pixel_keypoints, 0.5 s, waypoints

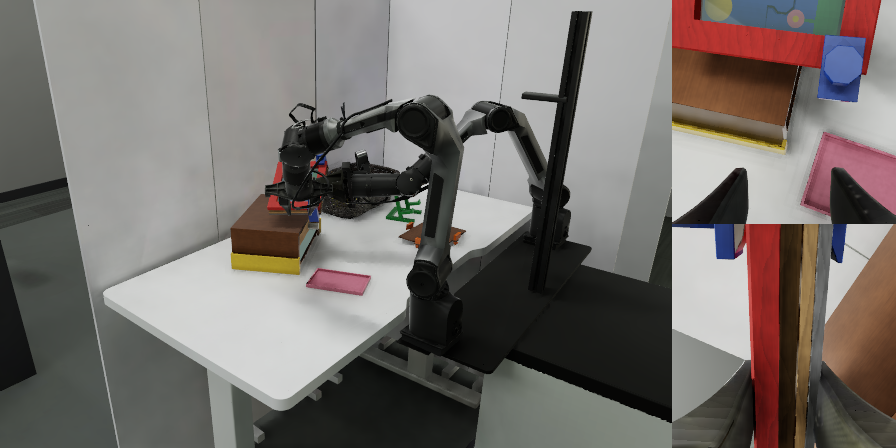R -37 -94 1369, -99 0 16, 13 63 77, 26. L -80 -34 1235, -2 52 85, 100 -1 3, 37. Camera 636, 1 -92 -38

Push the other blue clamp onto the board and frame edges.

R533434495485431502486429490 L462429500478477500449477500
